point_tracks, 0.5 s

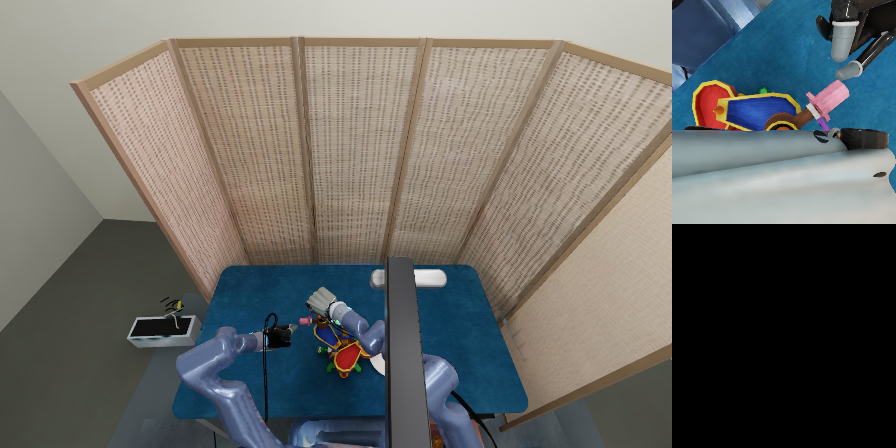R -56 330 1038, -10 81 57, -78 -42 46, 13, tips -32 88 127, -30 125 129, -28 83 92, -42 84 79, -72 97 93. L -152 379 1063, 89 -41 19, -6 31 95, 29, tips 17 81 123, 15 133 127, 15 85 84, 29 85 71, 58 99 87. Camera 1302, 0 -70 -72
0: (323.1, 293.4, 0.969)
1: (324.0, 318.7, 1.030)
2: (317.1, 313.5, 1.046)
3: (-0.032, 0.088, 0.127)
4: (-0.030, 0.125, 0.129)
5: (-0.028, 0.083, 0.092)
6: (-0.042, 0.084, 0.079)
7: (-0.072, 0.097, 0.093)
10: (263.9, 343.4, 1.039)
11: (295.1, 327.0, 1.086)
12: (294.1, 327.4, 1.039)
13: (0.017, 0.081, 0.123)
14: (0.015, 0.133, 0.127)
15: (0.015, 0.085, 0.084)
16: (0.029, 0.085, 0.071)
17: (0.058, 0.099, 0.087)

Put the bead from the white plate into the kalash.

0: (324.1, 294.6, 0.974)
1: (323.6, 318.6, 1.038)
2: (319.4, 315.4, 1.047)
3: (-0.032, 0.087, 0.128)
10: (263.9, 343.4, 1.039)
11: (295.1, 327.1, 1.088)
12: (294.1, 327.4, 1.037)
13: (0.017, 0.082, 0.123)
14: (0.015, 0.133, 0.126)
